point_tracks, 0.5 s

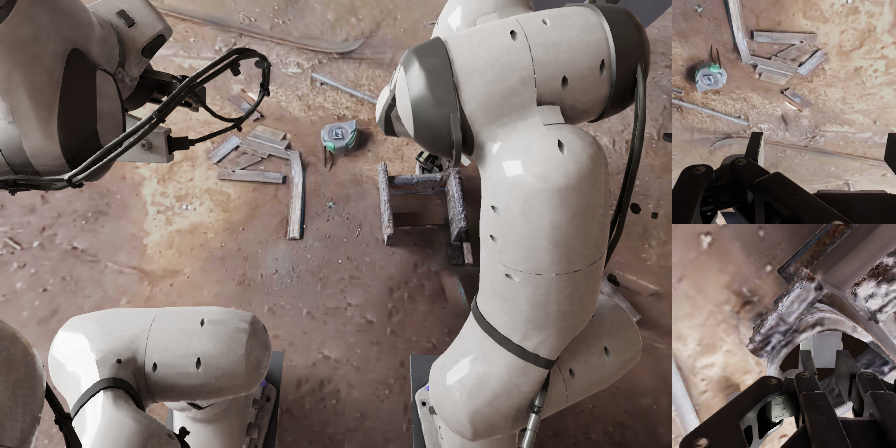R 227 -141 1107, 2 46 89, -68 66 -32, 23. L -247 -173 684, 4 -2 100, -100 -5 4, 89. Camera 969, -2 -46 -89
0: (442.2, 131.6, 1.000)
1: (438.6, 158.2, 1.113)
2: (427.3, 169.6, 1.100)
10: (124.4, 80.8, 0.564)
11: (128.3, 103.3, 0.686)
12: (202.2, 106.1, 0.682)

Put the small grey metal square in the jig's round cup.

0: (442.4, 132.1, 0.997)
1: (438.9, 158.8, 1.111)
2: (427.4, 170.3, 1.096)
